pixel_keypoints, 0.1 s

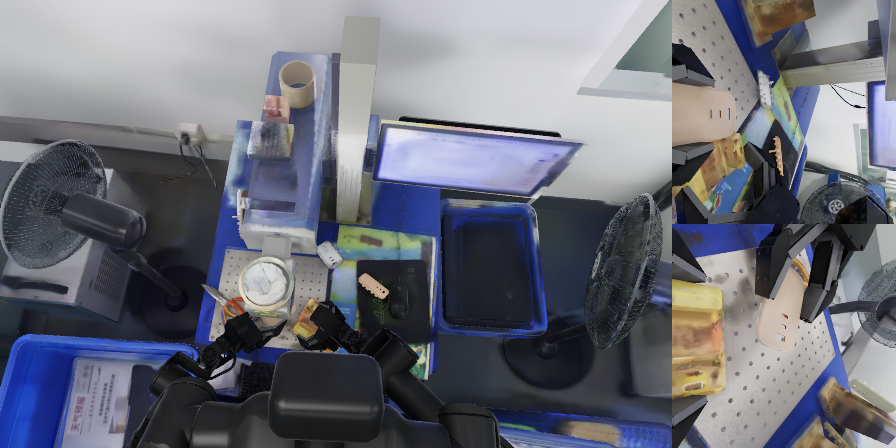R -73 261 1316, -65 -16 74, 55 -77 32, 95. L -157 237 1279, 70 -42 57, 65 71 -27, 52. Camera 1362, 1 -36 -93

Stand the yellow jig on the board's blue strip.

R512656501474660503486622494 L404671500444640505438627496
